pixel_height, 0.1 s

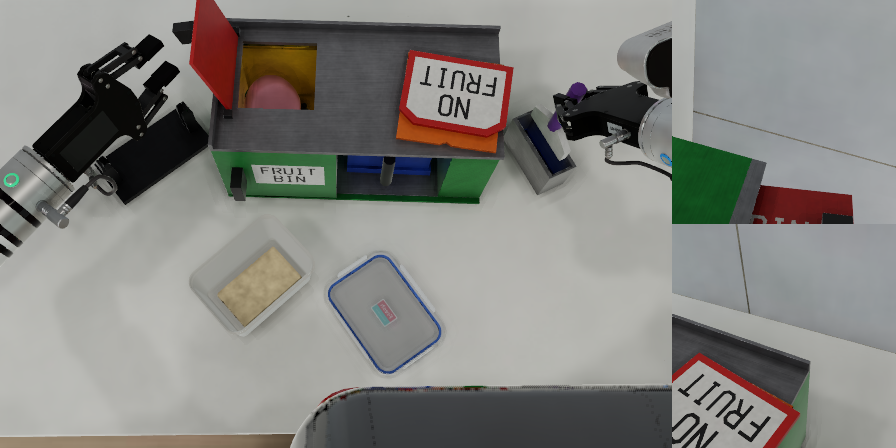R 241 640 350, -28 74 61, 91 0 42, 15. L -171 581 356, 61 1 79, -21 -96 18, 32. Camera 791, 0 95 32, 100 0 0

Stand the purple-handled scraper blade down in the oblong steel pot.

R569106141500500500485
